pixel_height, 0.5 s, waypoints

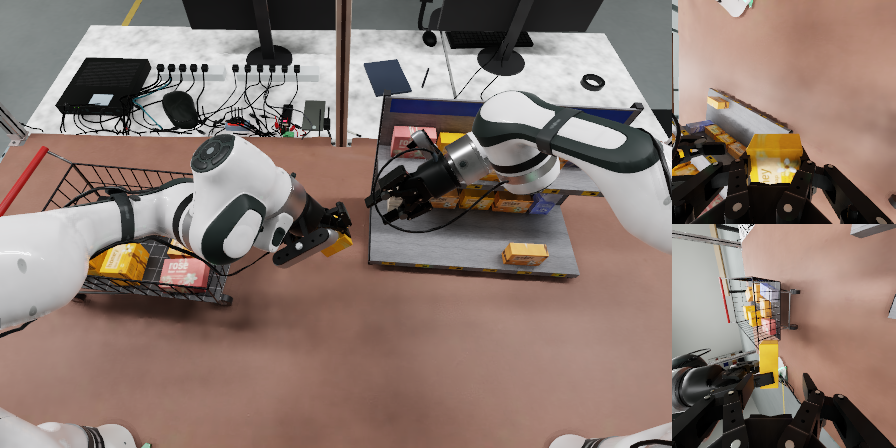R 88 661 453, -81 54 -22, 56 83 -3, 68. L -2 692 403, 46 88 12, -85 48 -21, 58. Camera 1011, 0 84 54, 100 0 0

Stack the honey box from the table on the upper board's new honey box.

R370206353499501505501 L343237319501501498460
